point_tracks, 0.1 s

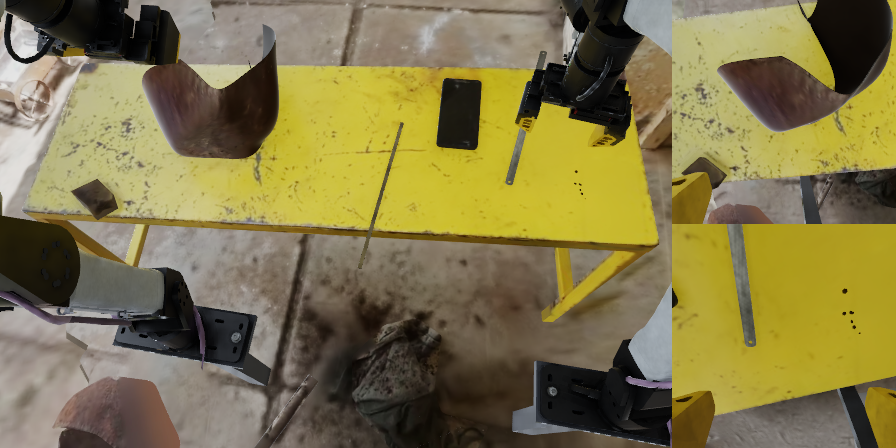R 322 -132 673, 9 46 88, 93 28 -24, 79. L -254 -215 580, 16 -1 99, 98 13 -15, 94. Camera 699, -9 -43 -90
0: (595.5, 68.2, 0.567)
1: (526.4, 123.3, 0.685)
2: (598.8, 139.7, 0.661)
10: (55.9, 4.5, 0.461)
11: (171.8, 51.8, 0.571)
12: (86.6, 45.4, 0.589)

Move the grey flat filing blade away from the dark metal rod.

0: (600.0, 65.3, 0.555)
1: (528.4, 120.4, 0.674)
2: (602.7, 137.4, 0.651)
10: (55.8, 4.4, 0.461)
11: (171.7, 51.8, 0.571)
12: (86.6, 45.3, 0.588)
